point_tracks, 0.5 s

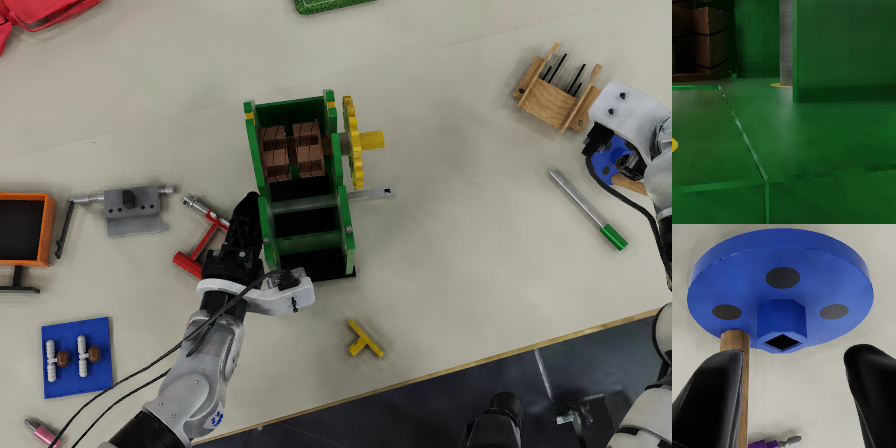R 347 -81 817, 2 -3 100, 59 -81 -4, 37. L -91 -12 792, 22 -86 47, 0 48 88, 32. Camera 835, 0 -25 -97
0: (683.1, 146.1, 0.697)
1: (620.0, 174.4, 0.818)
2: (649.5, 134.6, 0.816)
10: (224.1, 310.8, 0.736)
11: (257.5, 224.3, 0.815)
12: (252.7, 201.5, 0.769)

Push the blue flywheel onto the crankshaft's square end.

0: (673.0, 149.5, 0.717)
1: (612.1, 176.9, 0.838)
2: (640.4, 138.0, 0.836)
10: (224.2, 310.9, 0.736)
11: (256.1, 217.6, 0.801)
12: (254.3, 208.9, 0.784)
